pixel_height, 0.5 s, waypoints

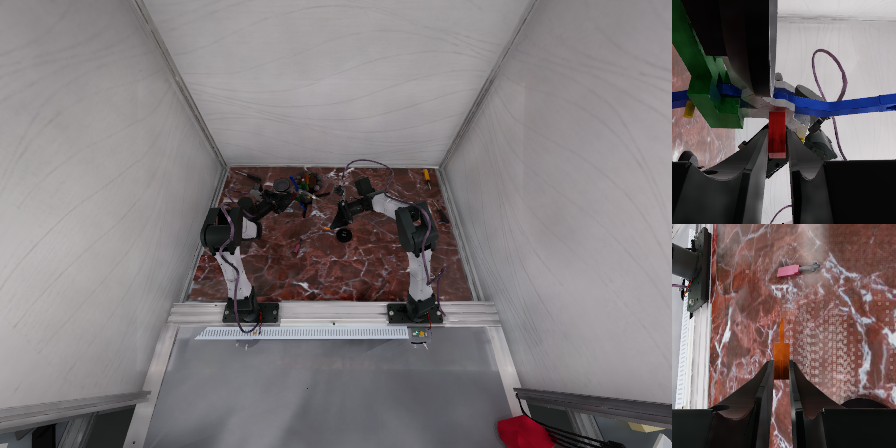R -2 867 510, -93 32 -21, 7 69 72, 10. L -177 814 616, 70 -3 71, -6 -100 2, 11. Camera 964, 1 86 51, 100 -1 0

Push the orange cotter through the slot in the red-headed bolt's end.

R329210126463516514490 L291197150500500500489
